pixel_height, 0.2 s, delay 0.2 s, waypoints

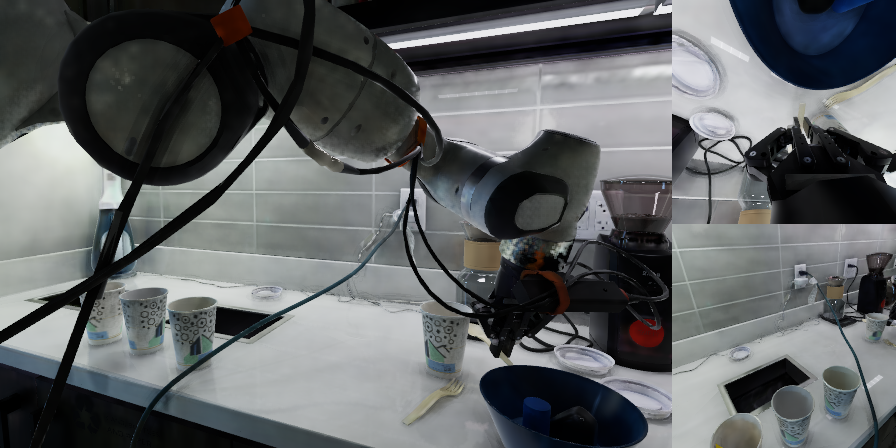R 270 263 591, -7 95 32, -99 -3 -11, 10. Camera 327, 0 10 99, 100 0 0

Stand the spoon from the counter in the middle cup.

R507298152499531502490
